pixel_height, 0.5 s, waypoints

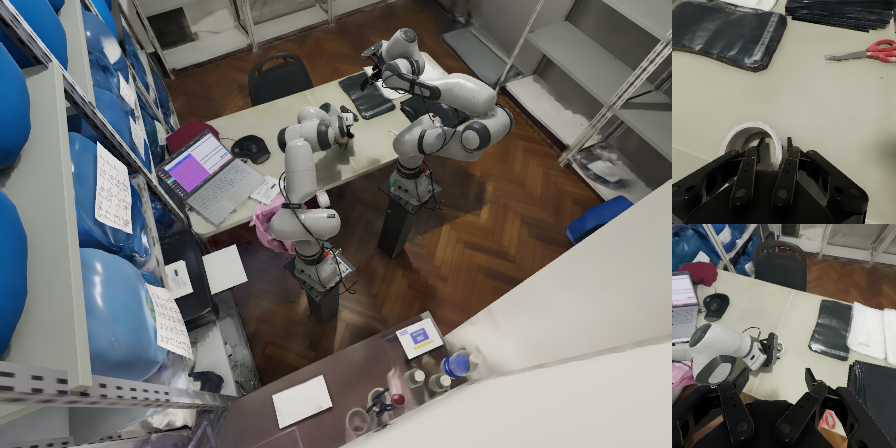R 151 1051 1328, -33 88 33, 71 1 70, 89. L 75 1415 1363, 37 86 34, 68 0 -73, 40. Camera 1440, 0 87 49, 100 0 0

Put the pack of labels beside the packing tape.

L350126109499500500501
